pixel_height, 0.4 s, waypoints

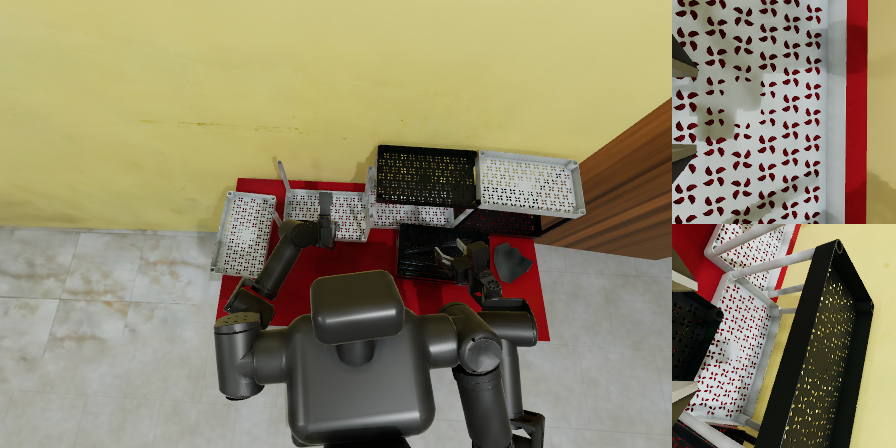R 325 1015 256, -28 58 76, 94 -1 35, 66. L -49 1239 396, 2 92 38, 100 0 -6, 51. Camera 1290, -1 95 31, 100 1 0

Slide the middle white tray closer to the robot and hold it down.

R441252263502497501480 L327229036500500500499
